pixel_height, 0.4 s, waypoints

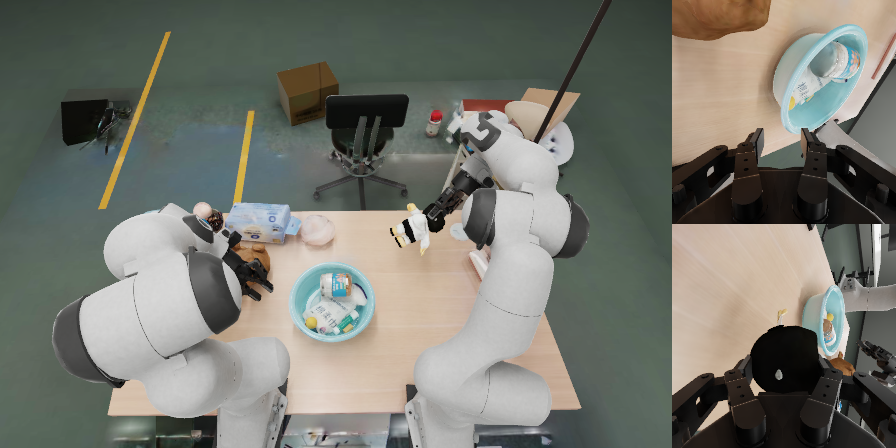R 320 985 673, -62 60 -51, -49 -80 -34, 61. L -190 983 422, 66 69 -29, 75 -60 27, 40. Camera 1147, 1 84 55, 100 -1 0

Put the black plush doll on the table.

R434224109490518502460 L269297147494498496501
